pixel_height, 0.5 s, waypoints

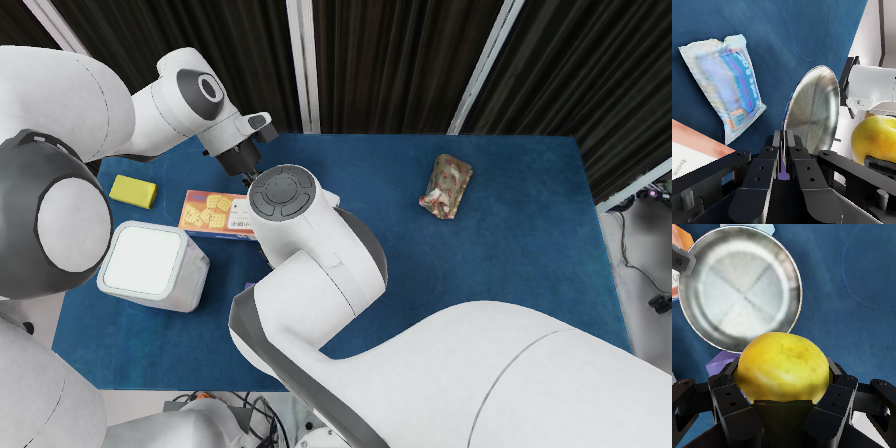R -54 692 176, 0 100 0, 92 0 -38, 67. L -121 747 314, 47 63 -62, 38 -78 -50, 4. Camera 867, 0 93 36, 100 0 0

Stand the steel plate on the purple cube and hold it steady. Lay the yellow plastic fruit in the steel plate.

R277280169500500499461 L261238114501522499496
